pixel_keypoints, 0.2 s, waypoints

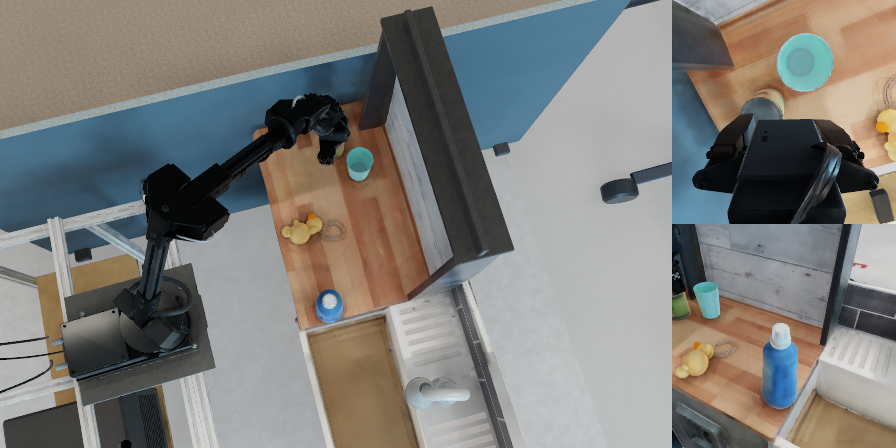R -11 -140 1084, 9 21 97, -11 97 -20, 50. Camera 1109, 1 -24 -97

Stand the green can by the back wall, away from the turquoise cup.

R474328503487339503482400502
